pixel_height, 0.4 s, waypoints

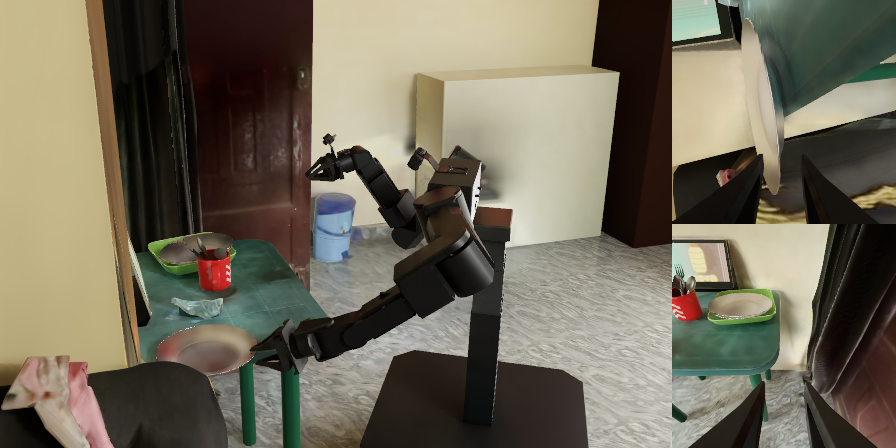R -79 635 2176, -91 28 -31, -32 -1 95, 31. L -165 791 1353, -90 37 23, 36 93 -10, 30. Base. Camera 813, 0 34 94, 100 0 0

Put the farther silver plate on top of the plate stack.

R311176178500500500499 L251357016500500500470 B500500500
